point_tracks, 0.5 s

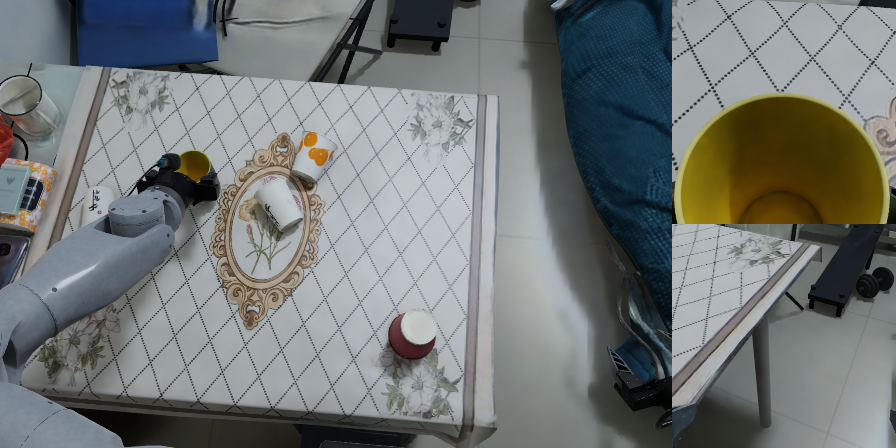R 459 182 877, -23 -56 79, 96 -27 8, 81. L -266 -93 1082, 9 -44 89, 100 6 -7, 69. Camera 1095, 0 -34 -94
0: (693.4, 407.7, 0.782)
1: (606.3, 353.0, 0.873)
2: (667.1, 333.8, 0.881)
10: (172.5, 200.0, 0.975)
11: (217.8, 175.8, 1.079)
12: (171.5, 173.1, 1.086)

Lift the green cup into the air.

10: (176.0, 202.7, 0.928)
11: (232.1, 172.9, 1.013)
12: (195.6, 177.0, 1.043)
